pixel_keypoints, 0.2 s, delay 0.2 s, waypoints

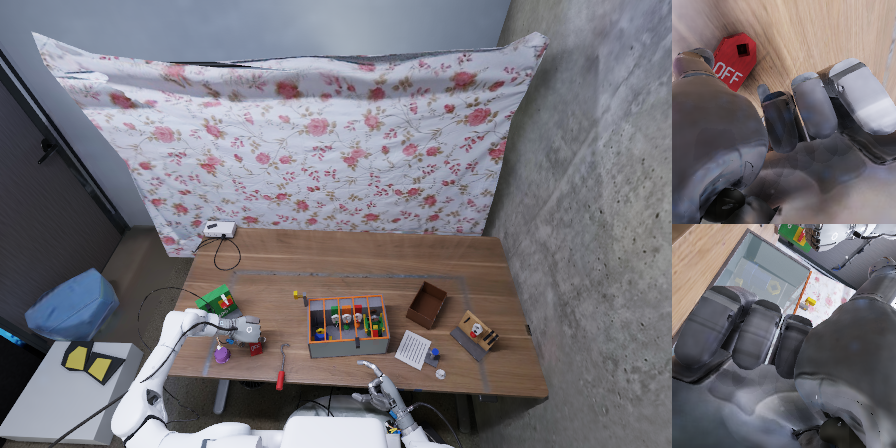R 68 520 1129, -98 -11 13, -17 65 -74, 94, tips -65 -110 234, -63 -222 232, -22 -137 133, -3 -139 130, 16 -145 125. L -325 444 1315, -17 29 94, 95 -22 24, 56, tips -81 131 222, -81 197 222, -35 144 124, -15 144 123, 4 153 118. Camera 1332, -2 -65 -76

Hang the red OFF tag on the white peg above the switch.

R557745500i500500500 L413672506428668505405678504t500500500i500500500
